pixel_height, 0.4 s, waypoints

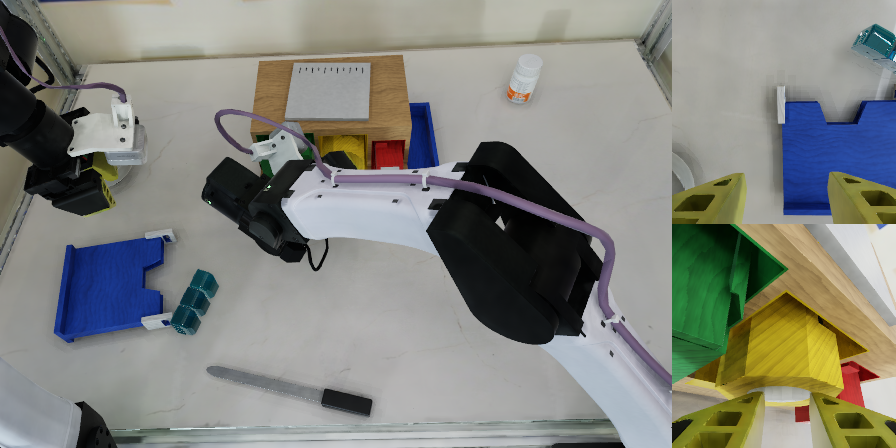R -22 539 446, 39 38 84, 70 -71 0, 21. L -316 465 361, 22 97 6, 18 2 -98, 40. Camera 619, -4 84 54, 100 5 0

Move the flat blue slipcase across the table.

R343182084501500498499 L108190154500500500499
